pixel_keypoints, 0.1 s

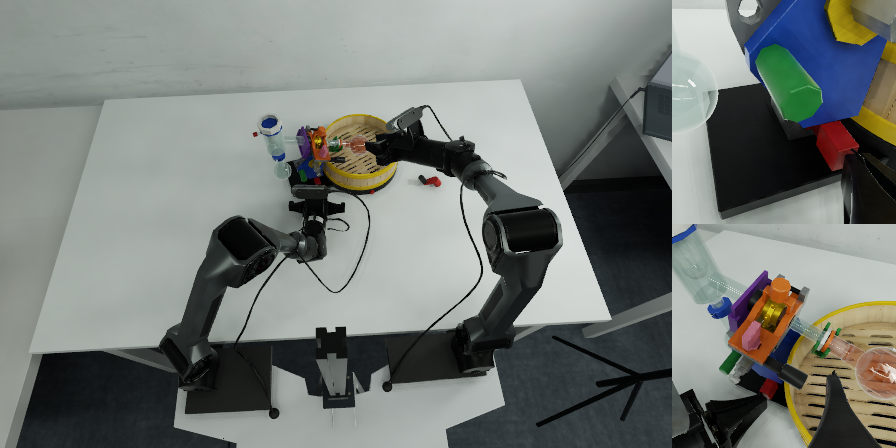R 94 -196 932, -71 -27 66, 68 -54 51, 35. L -44 -93 1052, 7 -68 73, 100 4 -6, 0. Camera 924, -1 -46 -89

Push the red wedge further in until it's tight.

R581390500531387498547371502 L477490502486445502478446501
